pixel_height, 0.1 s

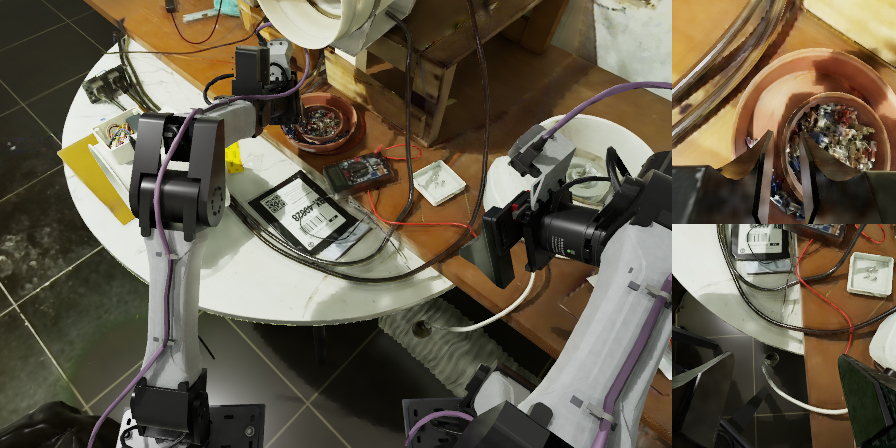R 202 487 319, -58 51 64, 74 0 67, 87. L -79 656 735, 37 49 79, 93 -25 -28, 20. Camera 697, 0 83 56, 100 0 0

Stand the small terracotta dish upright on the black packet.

R489231210500500500501 L298114032500499500501
